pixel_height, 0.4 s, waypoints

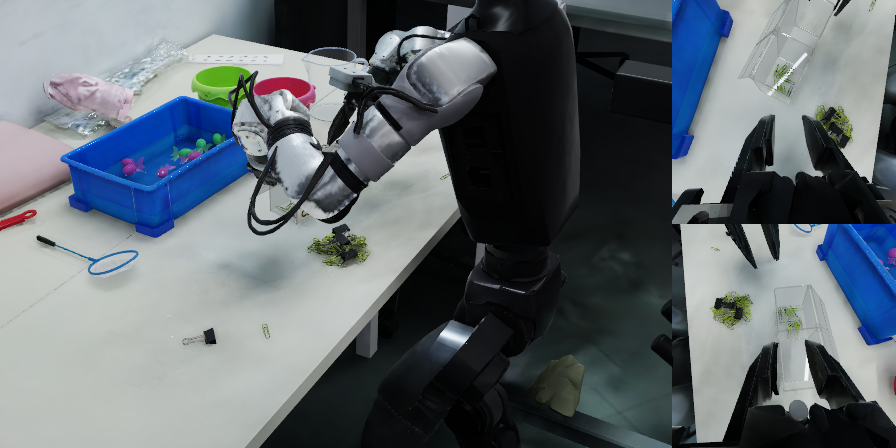R 6 662 1331, -53 69 -50, -67 1 74, 30. L -77 668 1210, 17 82 54, 95 0 -30, 32. Camera 759, 0 52 85, 100 0 0

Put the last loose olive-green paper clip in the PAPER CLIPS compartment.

R426124105517490484501 L271239100484458500501
